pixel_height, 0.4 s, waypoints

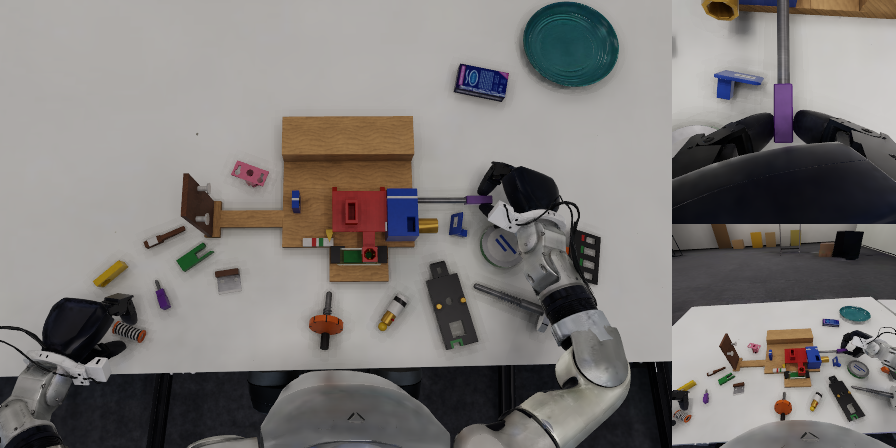R 251 793 220, -50 86 8, 0 -9 100, 13, tips -19 70 118, -18 99 118, -53 46 56. L -339 802 3, 27 96 -10, 35 0 94, 28, tips 8 65 124, 13 109 122, 51 52 62. Camera 832, 0 98 22, 100 0 0

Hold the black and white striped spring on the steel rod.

R485200039500500500487t500500500i500500500 L133332006500500500506t500500500i500499500
